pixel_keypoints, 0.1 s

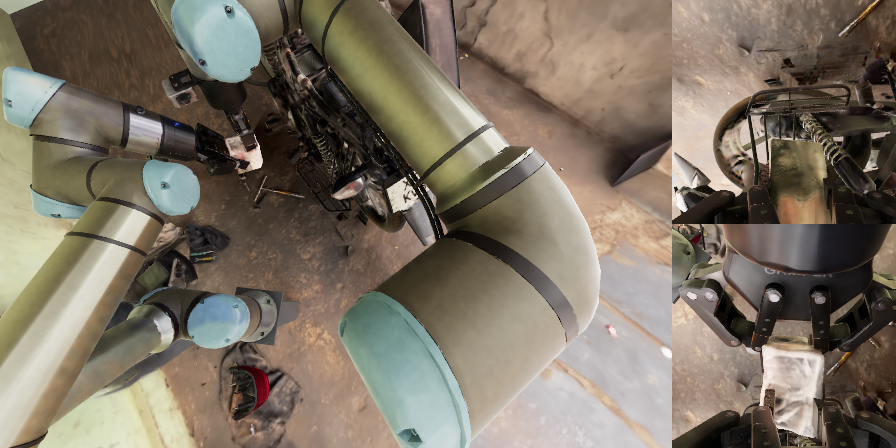R -211 -197 520, -5 38 92, -51 -80 30, 31. L -239 -165 545, 56 -1 83, -48 -82 31, 38. Camera 1220, -5 -33 -94

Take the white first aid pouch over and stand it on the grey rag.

R391307497418395487405358508 L351381502404397490406406512
